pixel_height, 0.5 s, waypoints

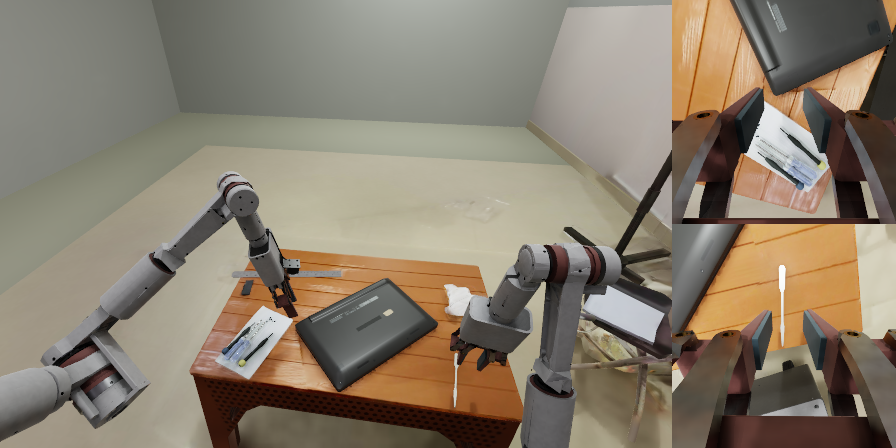R 263 559 369, 7 97 23, 94 1 -33, 29. L -98 553 502, 25 97 4, 16 0 -99, 36. Base. Camera 655, 0 55 83, 100 -1 0

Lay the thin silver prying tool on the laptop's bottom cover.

R457371021474502509499 L291305103500500500501 B500500500
